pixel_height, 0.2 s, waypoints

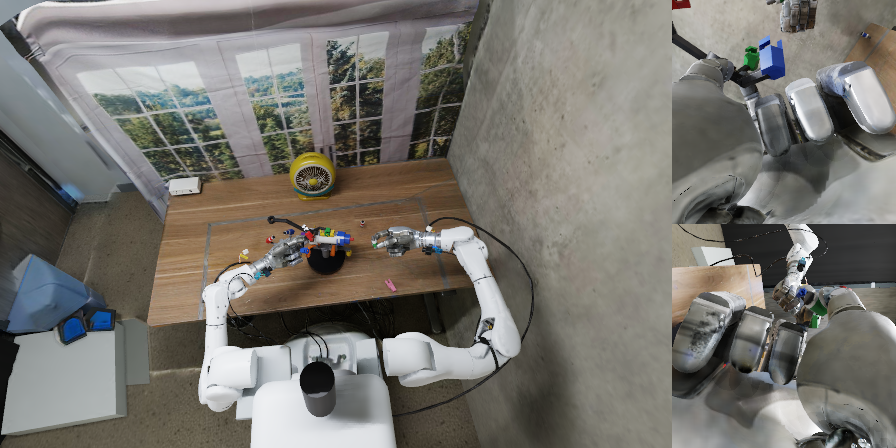R 124 1039 592, -83 -14 -53, 47 -69 -55, 13, tips -33 -154 235, -33 -176 236, -11 -149 138, 8 -150 135, 27 -154 126. L -119 1047 625, 83 -56 -1, 49 71 50, 7, tips -48 159 228, -48 174 229, -27 152 133, -6 155 129, 17 164 122. Camera 1406, -1 84 55, 100 1 0

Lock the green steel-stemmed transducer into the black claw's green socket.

R373243379482504508487r500500500 L306238359500500500493t500499500r500500500
